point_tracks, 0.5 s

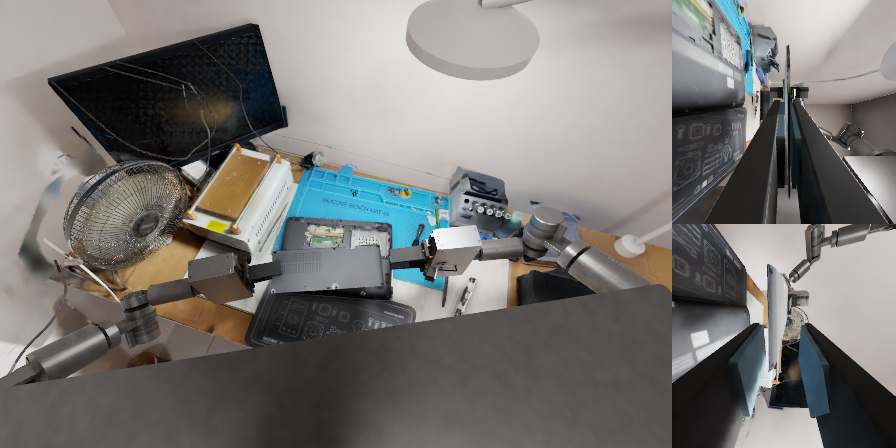R 126 73 667, -99 10 4, -9 -50 -86, 24. L -126 96 669, 98 -19 10, 0 -49 -87, 3. Base. Head -9 60. Camera 781, 0 -50 -87
0: (454.4, 253.5, 0.662)
1: (395.5, 263.2, 0.686)
2: (397.1, 254.7, 0.648)
10: (217.4, 281.9, 0.657)
11: (274.7, 267.7, 0.659)
12: (276.5, 271.7, 0.679)
base: (0.000, 0.000, 0.000)
head: (-0.149, 1.050)

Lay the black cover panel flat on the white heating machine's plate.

0: (461.0, 245.1, 0.622)
1: (400.6, 260.1, 0.666)
2: (398.1, 251.7, 0.629)
10: (217.4, 281.8, 0.657)
11: (274.8, 267.8, 0.660)
12: (276.4, 271.3, 0.678)
head: (-0.150, 1.048)
